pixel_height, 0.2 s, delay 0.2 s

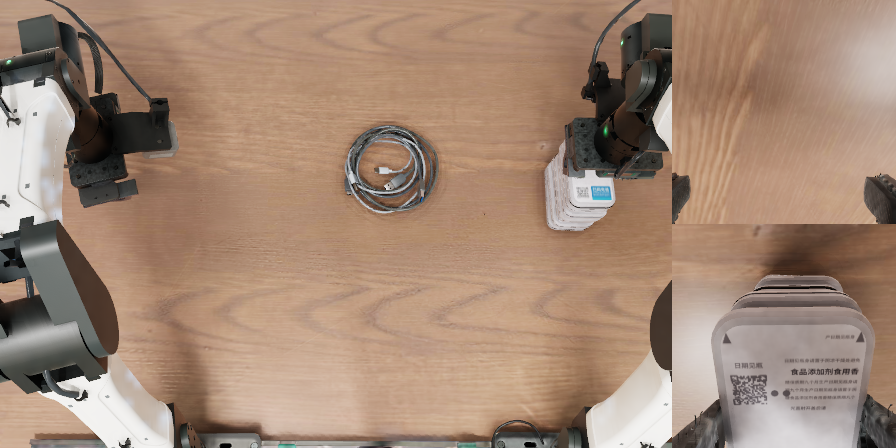R 326 776 345, -1 100 6, 100 1 -2, 60. L -310 770 352, -3 99 10, 25 11 -96, 79. Camera 890, -2 95 33, 100 2 0

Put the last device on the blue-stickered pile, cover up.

R592167116501501499493 L116164119500500500501
